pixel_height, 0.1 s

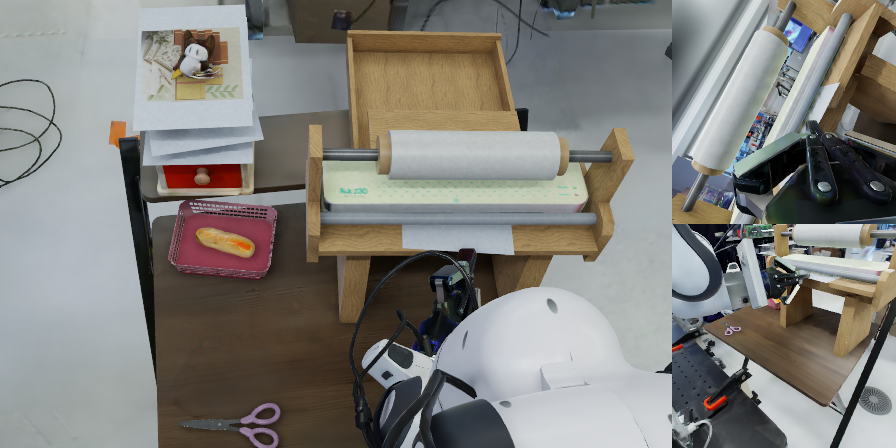R 224 857 503, 30 -2 95, 47 87 -13, 0. Camera 1093, 5 84 54, 100 -6 0

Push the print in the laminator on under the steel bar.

R463251225497501499499
